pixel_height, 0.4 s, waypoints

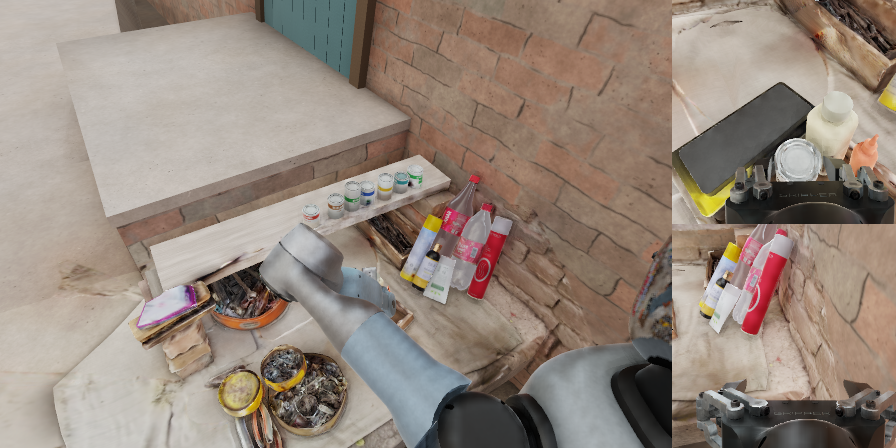R 690 867 502, -27 58 77, 94 0 33, 104. L 99 1019 732, -1 77 63, 100 -2 4, 56. Camera 1099, 1 69 72, 100 -1 0

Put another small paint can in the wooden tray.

L363293129500500500499
